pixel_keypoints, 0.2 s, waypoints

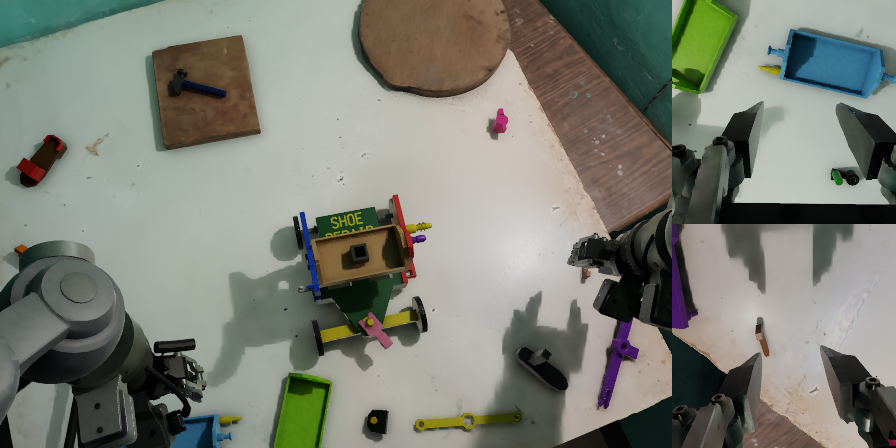R 354 58 872, -3 16 99, -97 -25 1, 44. L -191 217 741, 9 49 87, -95 31 -7, 52. Camera 922, 0 -33 -94

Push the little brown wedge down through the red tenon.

R804572496789578497741569499 L288752507298798509352783502
